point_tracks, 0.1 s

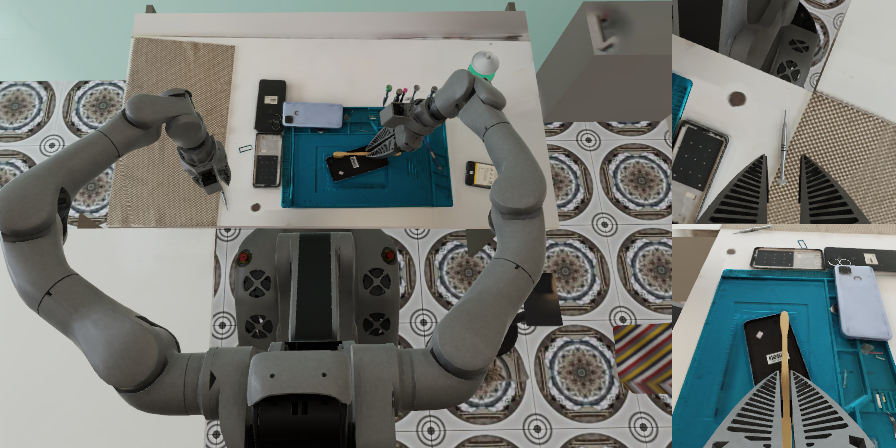R 95 -192 1326, -56 29 77, -7 -95 31, 9. L -304 -104 1277, -1 31 95, -93 35 -12, 37. Camera 1244, 1 -31 -95
0: (401.6, 132.5, 1.234)
1: (372.2, 157.0, 1.322)
2: (371.2, 147.1, 1.331)
10: (206.5, 163.5, 1.163)
11: (206.8, 187.1, 1.273)
12: (228.2, 179.6, 1.280)

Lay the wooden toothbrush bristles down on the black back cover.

0: (401.1, 134.3, 1.239)
1: (371.7, 157.2, 1.328)
2: (371.0, 150.5, 1.335)
10: (206.4, 163.5, 1.163)
11: (206.7, 187.1, 1.273)
12: (228.3, 179.5, 1.280)
